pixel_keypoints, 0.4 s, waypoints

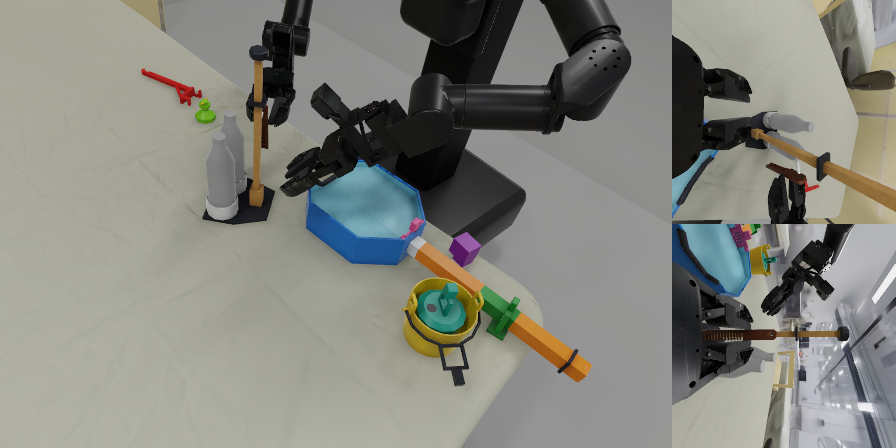R -163 -239 1118, -13 76 -64, -98 -18 -1, 22. L -98 -91 1018, -78 34 52, 15 -71 69, 29. Camera 865, 13 -68 -72

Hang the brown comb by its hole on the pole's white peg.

R440299496434346495425344496 L498399500455423502450448498
